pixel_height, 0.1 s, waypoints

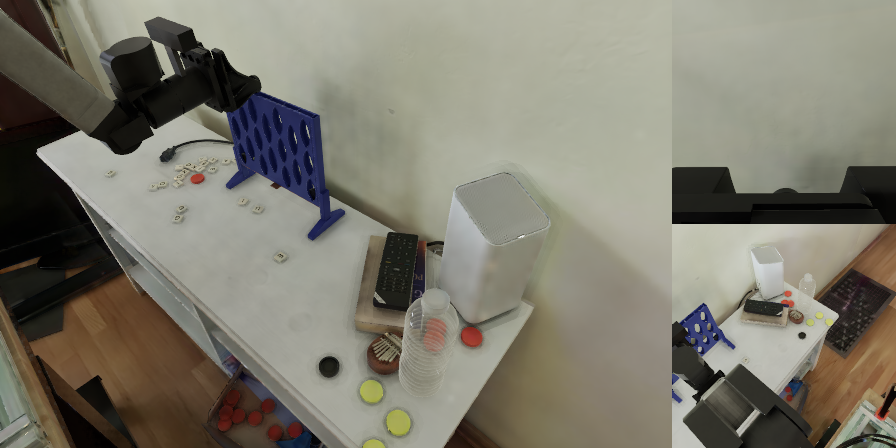R -171 322 708, 67 -7 74, 74 1 -67, 27. Camera 585, -3 69 72, 100 5 0

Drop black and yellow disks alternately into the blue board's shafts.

R246080270500497499492
